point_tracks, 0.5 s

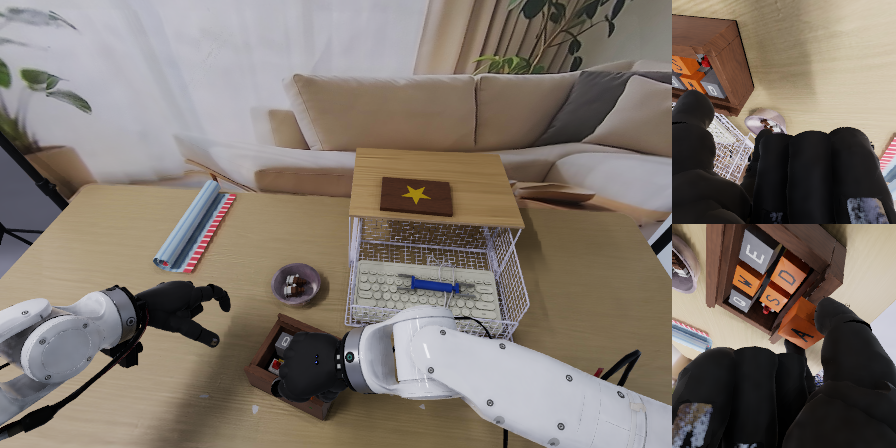R -46 257 583, -12 80 59, 91 33 -26, 28, tips 1 -125 208, 10 -159 200, -20 -127 106, -7 -125 94, 13 -116 90. L -222 182 653, 67 64 37, 1 -51 86, 58, tips -34 118 210, -15 190 209, -19 130 106, -5 129 94, 12 123 88. Camera 719, -1 -70 -72
0: (313.0, 338.9, 0.512)
1: (293.9, 378.1, 0.590)
2: (320.5, 391.4, 0.577)
3: (0.001, -0.125, 0.208)
4: (0.010, -0.159, 0.200)
5: (-0.020, -0.127, 0.106)
6: (-0.007, -0.125, 0.094)
7: (0.013, -0.116, 0.090)
10: (154.3, 287.6, 0.608)
11: (218.2, 310.3, 0.687)
12: (205.0, 343.3, 0.620)
13: (-0.034, 0.118, 0.210)
14: (-0.015, 0.190, 0.209)
15: (-0.019, 0.130, 0.106)
16: (-0.005, 0.129, 0.094)
17: (0.012, 0.123, 0.088)

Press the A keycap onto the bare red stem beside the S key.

0: (282.5, 316.4, 0.544)
1: (270.7, 358.0, 0.620)
2: (290.4, 368.0, 0.609)
3: (0.000, -0.125, 0.208)
4: (0.010, -0.160, 0.200)
10: (154.2, 287.6, 0.608)
11: (218.2, 310.0, 0.687)
12: (204.8, 343.7, 0.619)
